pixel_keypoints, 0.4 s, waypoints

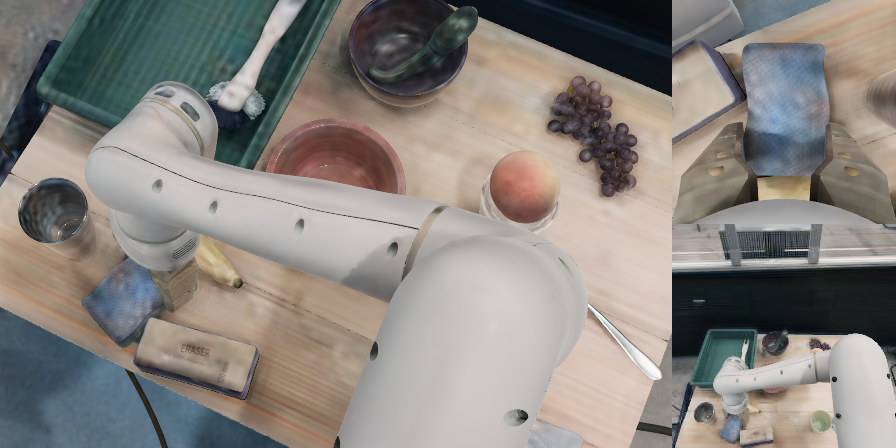R -208 60 1114, -18 48 86, -69 -68 23, 71. Camera 1101, 0 -32 -95

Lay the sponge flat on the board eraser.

R321505504332598508308560498
